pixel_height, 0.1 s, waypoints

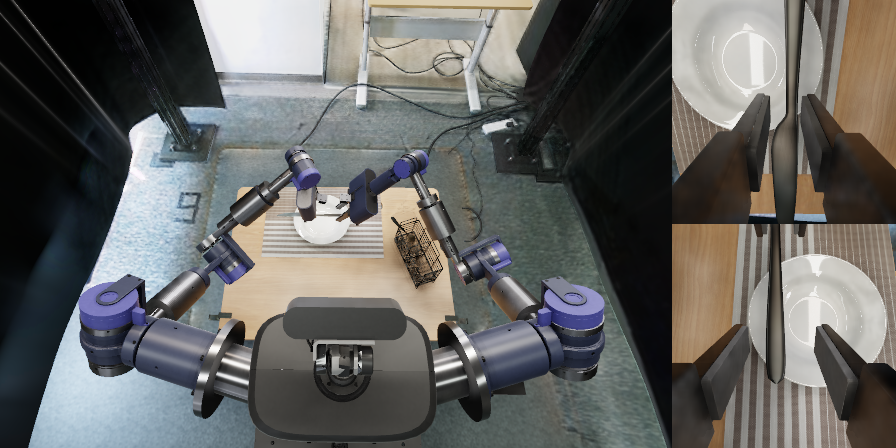R 19 1140 628, -56 83 0, 1 1 100, 40. L -69 1136 628, 10 99 0, 0 0 -100, 18. Camera 1315, 1 89 46, 100 -1 0

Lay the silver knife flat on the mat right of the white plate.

R339213173500500500501 L313212179500499500495
